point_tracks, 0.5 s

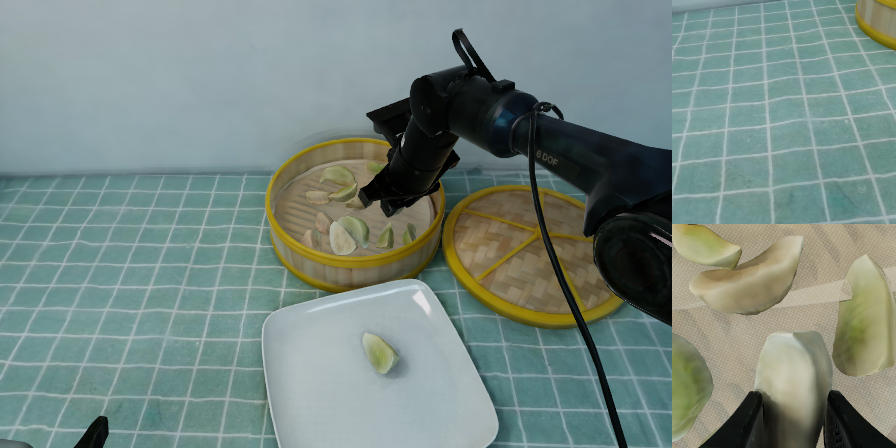R 85 -31 671, -12 44 89, 87 -39 31, 25. L -255 171 402, 8 -39 92, 99 12 -3, 99. Camera 538, -3 -69 -72
0: (420.0, 154.2, 0.564)
1: (382.7, 208.4, 0.664)
2: (408.9, 196.5, 0.678)
10: (-94.8, 579.1, 0.292)
11: (103.3, 436.3, 0.400)
12: (-33.8, 416.8, 0.404)

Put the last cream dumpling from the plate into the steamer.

0: (418.0, 167.5, 0.580)
1: (378.0, 219.6, 0.679)
2: (411.5, 204.3, 0.697)
10: (-94.9, 579.0, 0.292)
11: (103.3, 436.1, 0.400)
12: (-33.7, 416.7, 0.404)
